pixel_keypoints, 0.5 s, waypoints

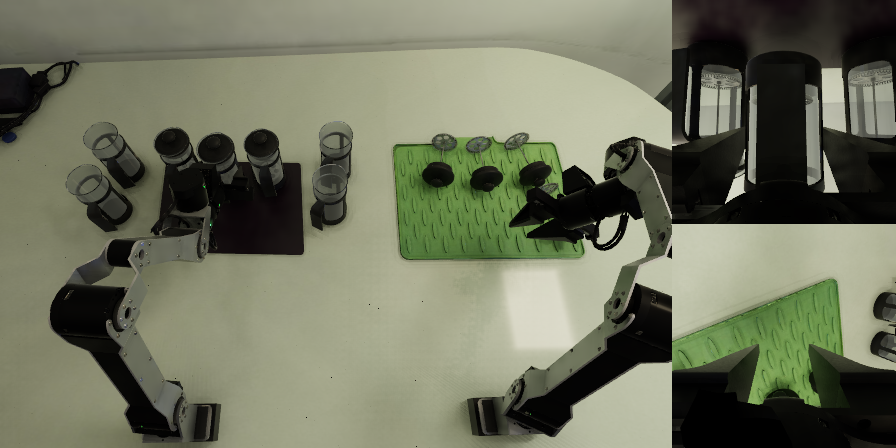R 352 9 789, -49 31 81, -84 -41 -35, 47. L -241 -117 903, 7 -64 77, -100 -7 4, 69. Camera 867, -1 -42 -91

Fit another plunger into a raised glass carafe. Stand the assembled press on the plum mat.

R815506537761517549737514543 L374469545378421540399422543
